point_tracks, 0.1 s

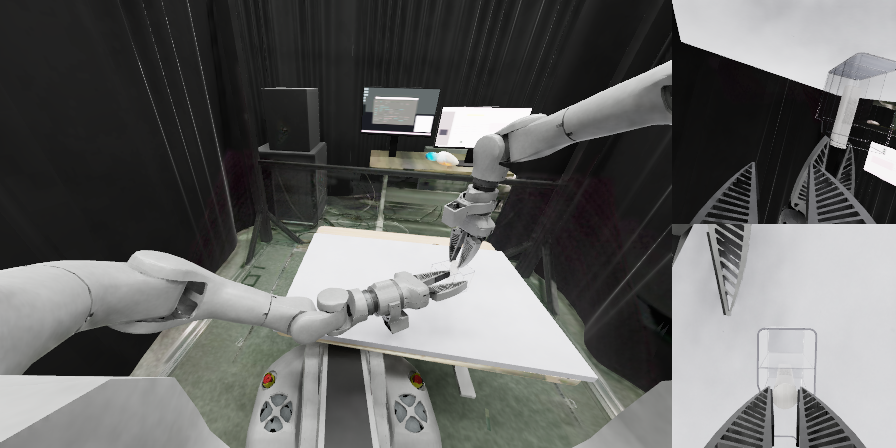R 374 114 705, -1 87 50, -34 -47 81, 23. L 311 148 606, 94 -14 30, -32 -25 91, 48. Base. Camera 570, 0 -87 -50
0: (469.1, 227.6, 0.645)
1: (462.9, 265.5, 0.687)
2: (452.1, 256.9, 0.723)
10: (415.2, 290.1, 0.571)
11: (443.6, 274.0, 0.638)
12: (464.1, 286.2, 0.575)
base: (0.000, 0.000, 0.000)

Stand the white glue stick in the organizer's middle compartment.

0: (468.6, 229.5, 0.648)
1: (461.1, 265.9, 0.695)
2: (453.1, 259.5, 0.722)
10: (414.9, 289.8, 0.571)
11: (443.4, 272.6, 0.638)
12: (464.0, 287.4, 0.576)
base: (0.000, 0.000, -0.001)
